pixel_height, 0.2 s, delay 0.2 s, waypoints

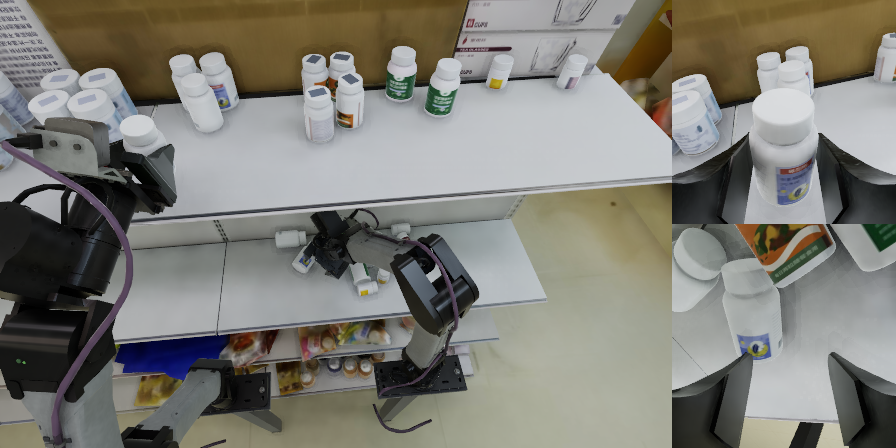R -59 853 464, -26 88 41, 77 44 -47, 63. L -254 316 345, 11 -23 97, 99 14 -8, 49. Camera 911, -1 82 57, 100 1 0

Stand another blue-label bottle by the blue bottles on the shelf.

R314256075507499504501 L143125613512500497459
